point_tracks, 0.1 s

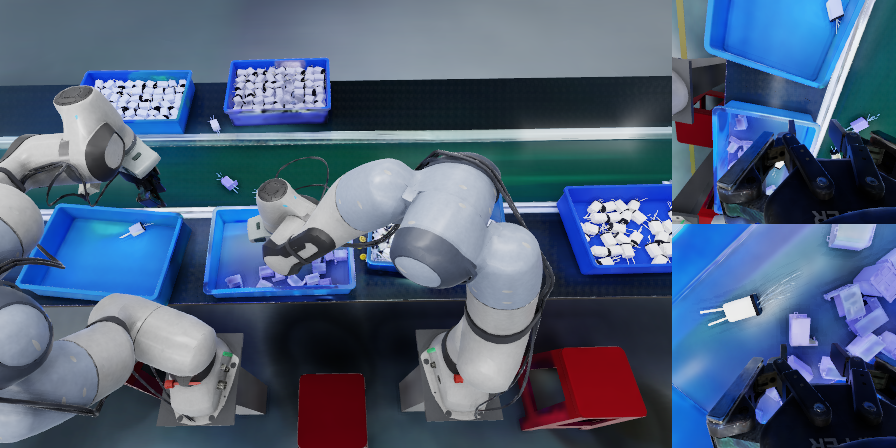R -136 92 1137, 1 49 87, 82 49 -28, 56. L -459 -71 996, 6 48 87, -24 -84 48, 45. Camera 1097, -1 -49 -87
0: (285.2, 236.5, 1.032)
1: (280.5, 248.3, 1.148)
2: (300.4, 261.3, 1.127)
10: (136.9, 168.9, 0.891)
11: (160.4, 186.9, 1.011)
12: (160.8, 207.1, 0.980)

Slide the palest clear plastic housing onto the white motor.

0: (286.5, 237.4, 1.045)
1: (281.6, 249.0, 1.160)
2: (301.3, 262.2, 1.139)
10: (136.9, 168.9, 0.891)
11: (160.4, 187.0, 1.011)
12: (160.8, 207.0, 0.980)
